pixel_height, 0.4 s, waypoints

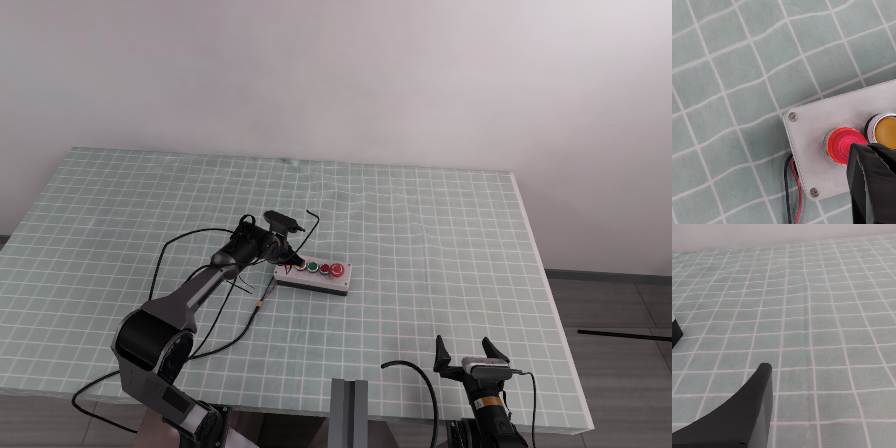R 293 800 243, -4 31 95, 100 10 0, 100. L -118 811 467, 16 92 36, 90 1 -45, 0. Camera 935, 1 82 57, 100 -2 0

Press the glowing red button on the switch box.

R463343135 L281255149501500498500
